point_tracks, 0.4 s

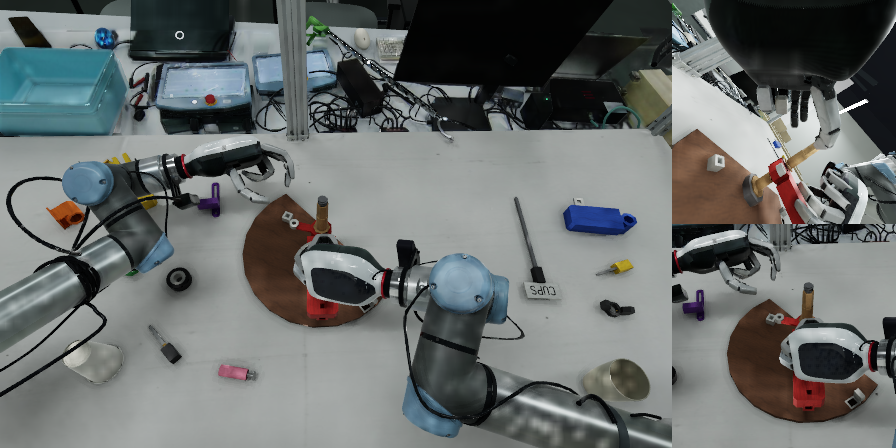R -27 71 803, -9 -3 100, -100 -1 -9, 63, tips -29 98 197, -29 175 197, -52 159 185, -19 106 114, -62 116 85. L -127 -81 782, 70 49 -52, -68 69 -27, 61, tips -66 -92 182, -64 -172 185, -84 -159 173, -37 -102 119, -79 -117 77. Camera 844, 5 -50 -86
0: (327.3, 264.5, 0.683)
1: (342.9, 257.1, 0.807)
2: (304.4, 257.0, 0.799)
3: (-0.029, 0.098, 0.197)
4: (-0.029, 0.175, 0.197)
5: (-0.052, 0.159, 0.185)
6: (-0.019, 0.106, 0.114)
7: (-0.062, 0.116, 0.085)
10: (243.1, 162.5, 0.844)
11: (261.5, 198.3, 0.771)
12: (289.2, 173.0, 0.793)
13: (-0.066, -0.092, 0.182)
14: (-0.064, -0.172, 0.185)
15: (-0.084, -0.159, 0.173)
16: (-0.037, -0.102, 0.119)
17: (-0.079, -0.117, 0.077)

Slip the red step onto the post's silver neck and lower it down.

0: (327.5, 270.4, 0.686)
1: (332.4, 259.8, 0.807)
2: (315.3, 259.7, 0.804)
10: (243.2, 162.5, 0.845)
11: (261.8, 198.2, 0.772)
12: (289.1, 173.2, 0.793)
